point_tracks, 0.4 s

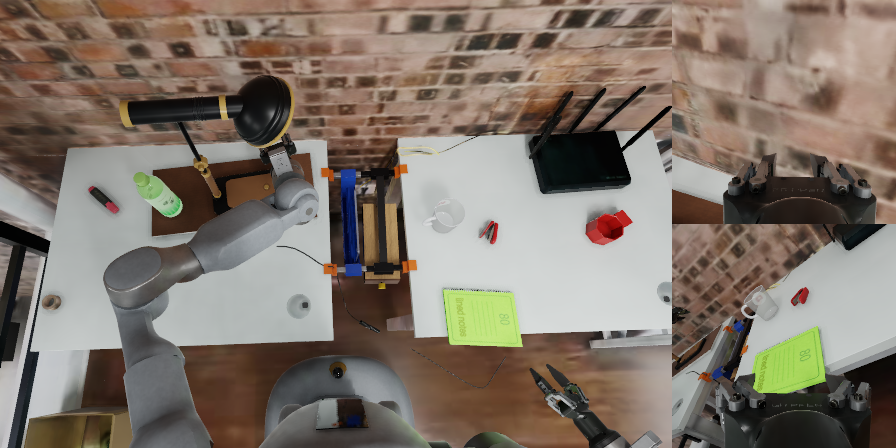R 495 348 993, -43 -64 64, 77 11 62, 84. L -177 -251 1115, -30 -67 68, 93 -36 6, 41. Camera 1148, 0 -31 -95
0: (580.7, 414.4, 0.917)
1: (530.3, 370.4, 0.960)
2: (550.3, 365.5, 1.026)
10: (279.7, 156.5, 1.033)
11: (281.2, 127.8, 1.116)
12: (260.1, 135.5, 1.113)

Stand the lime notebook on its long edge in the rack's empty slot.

0: (534.6, 420.7, 0.997)
1: (520.7, 368.2, 0.999)
2: (516.3, 369.8, 1.092)
10: (279.9, 156.5, 1.033)
11: (281.4, 127.7, 1.116)
12: (260.0, 135.5, 1.113)
